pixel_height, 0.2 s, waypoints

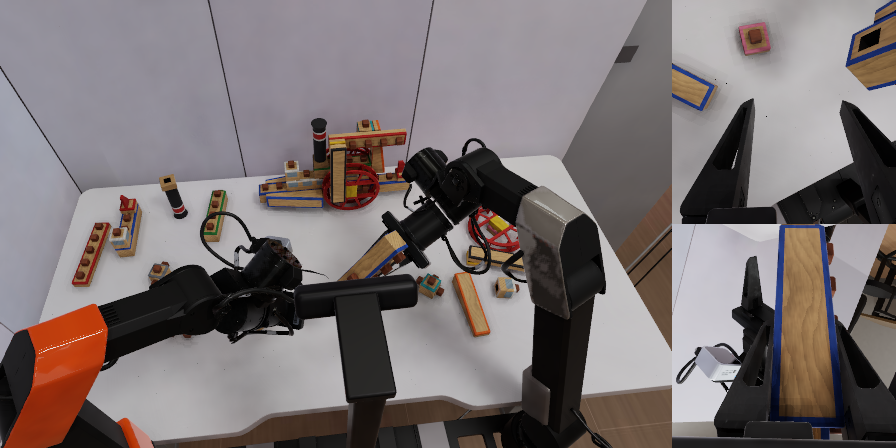R 57 640 416, -77 51 -39, 58 31 -76, 31. L -73 682 374, 31 82 49, 94 -17 -30, 52. Camera 830, 0 78 62, 100 0 0

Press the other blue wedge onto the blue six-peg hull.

R371268193501500501469 L268297109457440505499
